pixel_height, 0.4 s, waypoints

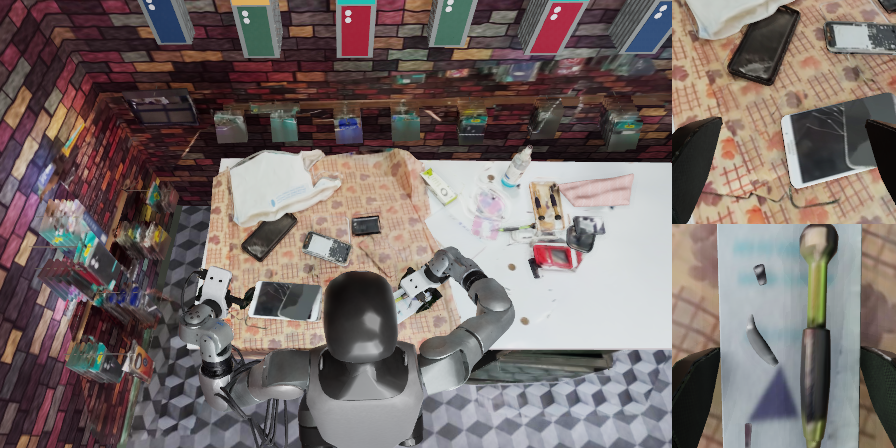R 183 1048 359, -44 85 -29, -51 3 86, 73. L -251 892 343, 27 60 76, 94 1 -34, 82. Camera 1065, -1 87 49, 100 2 0

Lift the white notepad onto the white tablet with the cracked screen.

R410293046502500501497 L236284173
